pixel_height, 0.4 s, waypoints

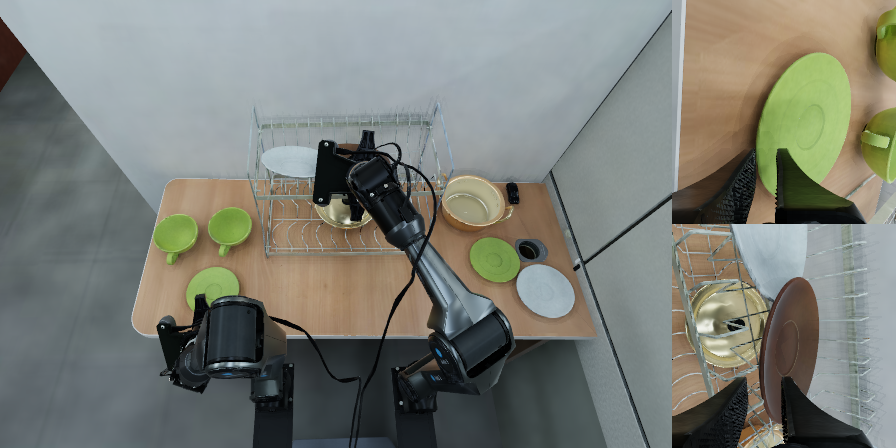R 50 636 490, -5 76 65, 13 -64 76, 23. L -274 910 287, -11 71 69, -15 -70 70, 16. Camera 936, 1 86 51, 100 -1 0

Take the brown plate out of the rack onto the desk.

R356175295500500500501 L213316027500500500499
